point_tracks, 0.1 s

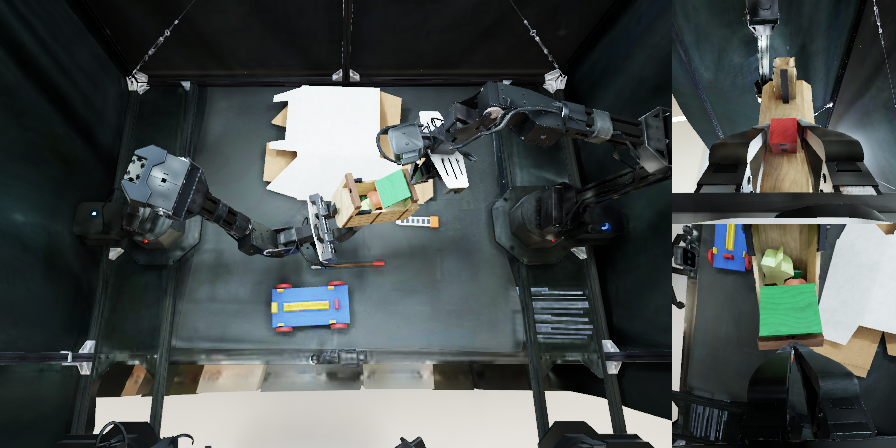R 148 -83 788, -37 41 83, -23 -91 35, 0. L 53 -17 890, 94 -28 -21, -21 -93 30, 22. Camera 1022, 0 -30 -95
0: (452.7, 143.7, 0.688)
1: (415.9, 184.6, 0.785)
2: (412.9, 175.3, 0.792)
10: (308.9, 231.6, 0.915)
11: (358.5, 206.8, 0.896)
12: (363.1, 225.2, 0.884)

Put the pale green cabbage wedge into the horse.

0: (446.0, 146.1, 0.690)
1: (410.6, 186.9, 0.786)
2: (407.5, 177.7, 0.793)
10: (308.7, 231.5, 0.915)
11: (359.6, 211.4, 0.893)
12: (361.8, 220.1, 0.887)
